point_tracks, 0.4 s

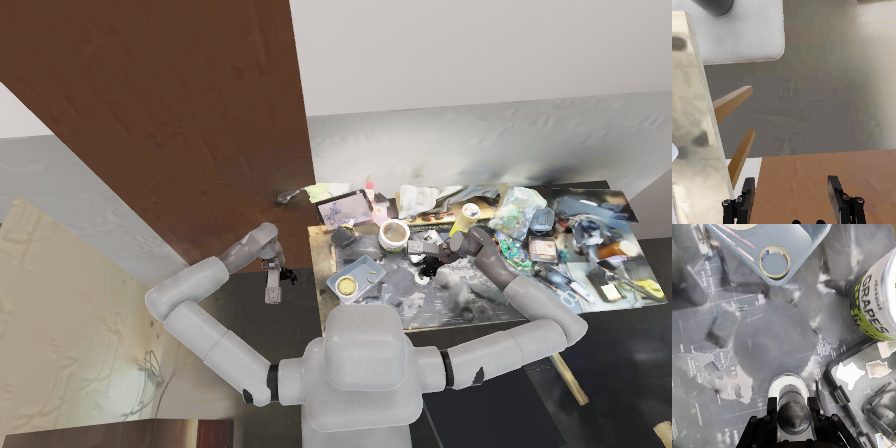R 318 165 1308, -31 42 85, 14 -87 48, 28. L -192 210 1281, 2 60 80, -100 5 -1, 68. Camera 1344, -2 -48 -87
0: (441.4, 258.0, 1.206)
1: (422.8, 275.2, 1.297)
2: (423.1, 263.1, 1.320)
10: (277.3, 265.5, 1.185)
11: (270.2, 283.0, 1.280)
12: (294.8, 281.9, 1.281)

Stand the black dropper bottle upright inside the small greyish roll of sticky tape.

0: (434.9, 256.7, 1.199)
1: (416.5, 273.2, 1.291)
2: (416.8, 262.8, 1.311)
10: (277.3, 265.4, 1.185)
11: (270.3, 283.0, 1.280)
12: (294.7, 281.8, 1.281)
